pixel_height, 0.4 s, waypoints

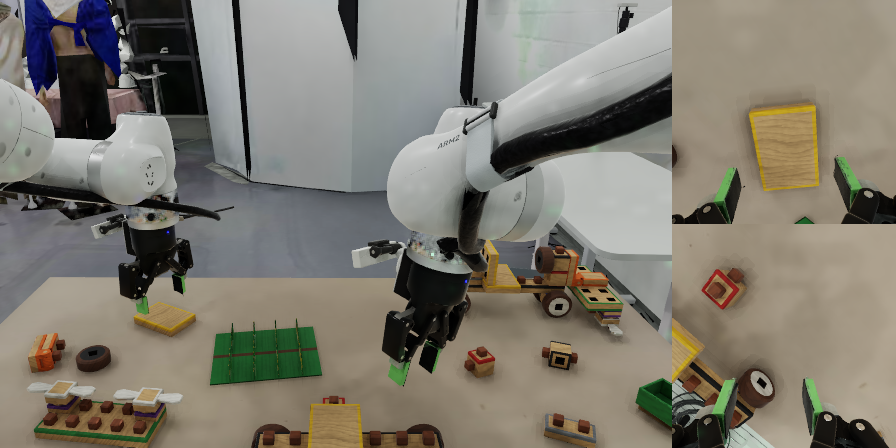R 105 431 573, -19 98 -7, 72 19 67, 55. L -319 485 842, 0 100 0, 48 0 88, 81. Camera 528, 0 36 93, 100 0 0

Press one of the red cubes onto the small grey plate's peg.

R449351090508451518501 L162303043
